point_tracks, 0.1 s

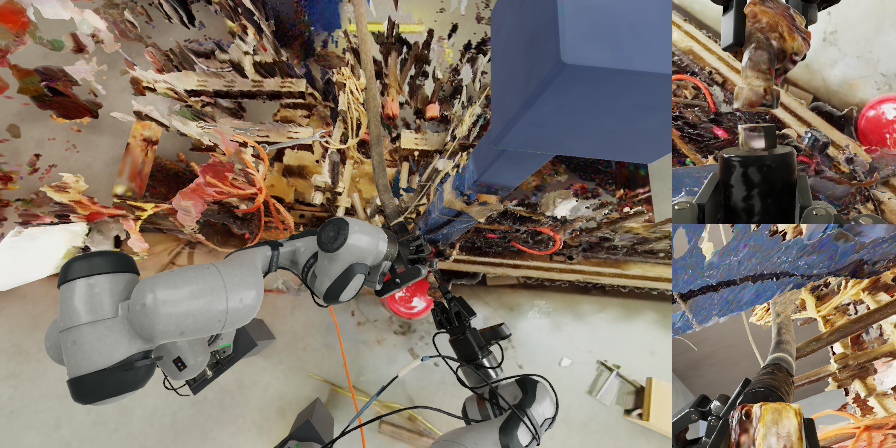R 260 169 936, -42 -86 28, -32 43 85, 42. L 208 88 945, 61 20 76, -73 51 46, 45. Camera 2101, 0 -28 -96
0: (462.7, 335.5, 0.903)
1: (445.4, 287.2, 0.910)
2: (431.7, 293.9, 0.963)
10: (393.9, 251.7, 0.853)
11: (406.6, 264.0, 0.960)
12: (427.8, 252.3, 0.930)

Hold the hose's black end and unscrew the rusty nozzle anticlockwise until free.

0: (462.9, 334.7, 0.908)
1: (439.7, 289.7, 0.928)
2: (436.2, 291.3, 0.948)
10: (396.7, 251.9, 0.858)
11: (415.3, 261.3, 0.955)
12: (423.4, 256.8, 0.944)
